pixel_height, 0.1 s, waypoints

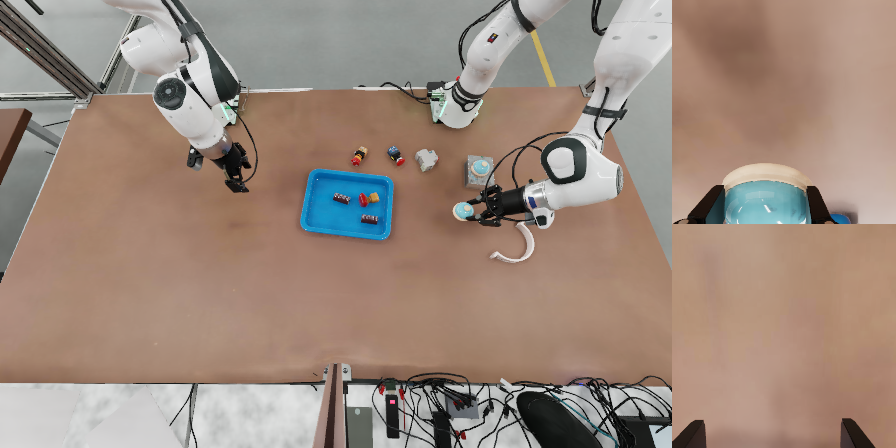R -301 754 417, 11 99 -1, -2 2 100, 84. L 446 827 332, -55 83 13, -22 0 -97, 55. Camera 948, -1 94 33, 100 1 0

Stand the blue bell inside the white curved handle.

R245178193502502499501 L498225107500502501459
